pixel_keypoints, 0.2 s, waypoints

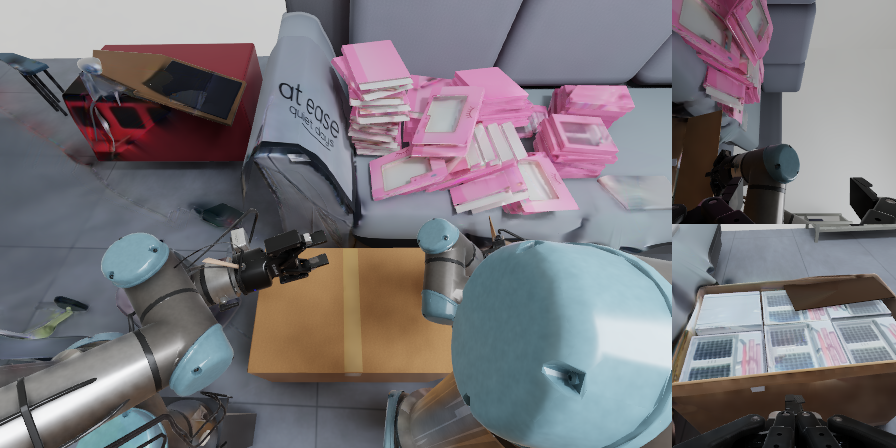R 413 161 748, 70 45 55, -14 84 -52, 0. L -17 45 556, 95 -28 17, -1 -53 -85, 87. Camera 778, -1 -53 -85

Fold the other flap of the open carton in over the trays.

R640573525659590526661606521 L429564500490514495492555504
